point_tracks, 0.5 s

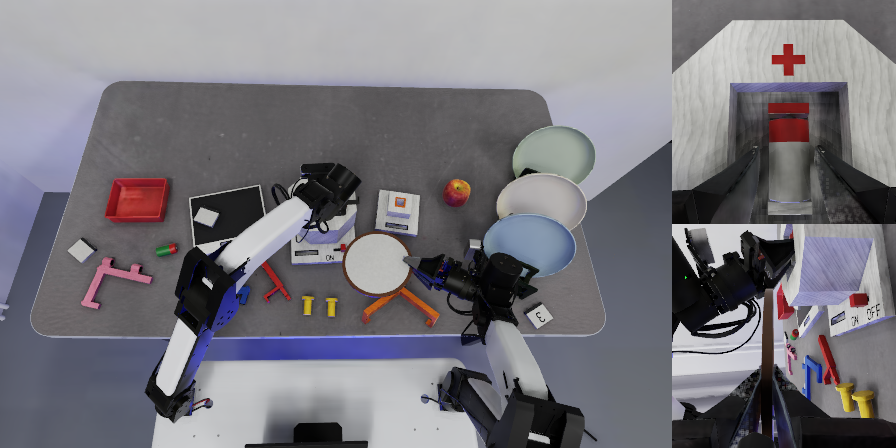R 154 79 828, -89 -37 29, 9 46 88, 6. L -35 -52 954, -7 -10 99, 100 -6 6, 34. Camera 942, 3 -41 -91
0: (464.0, 284.7, 0.794)
1: (409.1, 259.0, 0.817)
2: (408.2, 263.6, 0.839)
10: (323.3, 205.6, 0.835)
11: (332.7, 202.3, 0.956)
12: (310.5, 203.5, 0.953)

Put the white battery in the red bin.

0: (464.0, 284.7, 0.794)
1: (409.0, 259.6, 0.819)
2: (408.3, 263.2, 0.837)
10: (323.8, 205.6, 0.835)
11: (333.0, 202.4, 0.956)
12: (312.3, 203.4, 0.953)
